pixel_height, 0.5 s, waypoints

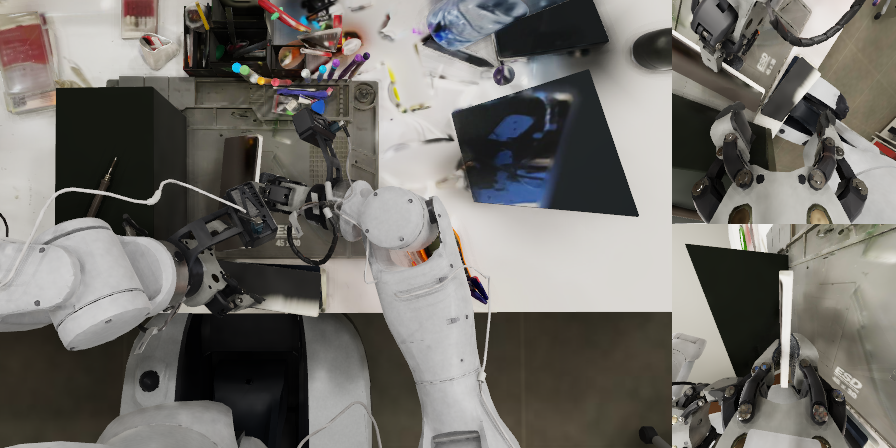R -116 780 86, -85 47 23, 48 88 -4, 12. L -124 700 -29, 39 92 2, 52 -20 -83, 89. Camera 861, 1 100 4, 100 -1 0

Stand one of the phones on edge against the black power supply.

R228186050500488497488 L226294151523549508501
